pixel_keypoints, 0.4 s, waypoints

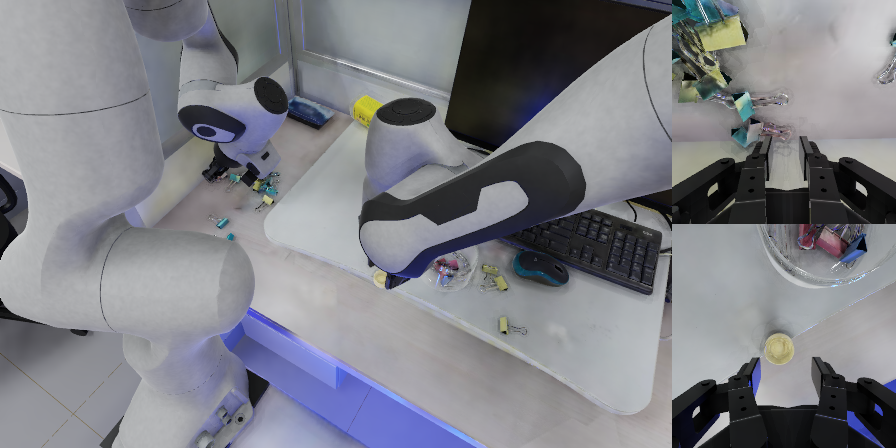R 81 80 752, 0 65 76, 50 66 -56, 46. L -277 -117 990, -51 31 80, -49 67 -57, 24. Camera 735, 0 -64 -76

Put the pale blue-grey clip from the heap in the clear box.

R551494507536543505554580509 L397389497373433495388413499
